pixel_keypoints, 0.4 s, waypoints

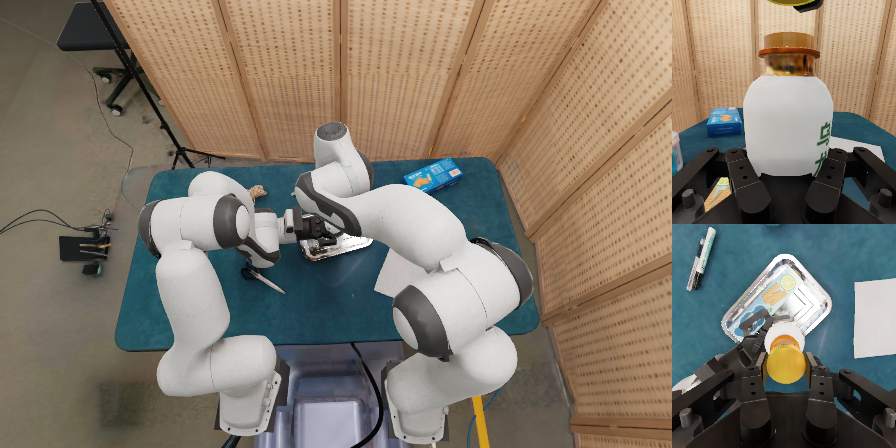R -5 -55 1098, 1 47 88, 88 42 -24, 38. L 20 6 1219, 99 -9 6, 10 87 -49, 33. Camera 1203, -1 -47 -88

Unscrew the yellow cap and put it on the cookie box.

R498440501495471497501475505 L471507500507508505505497495
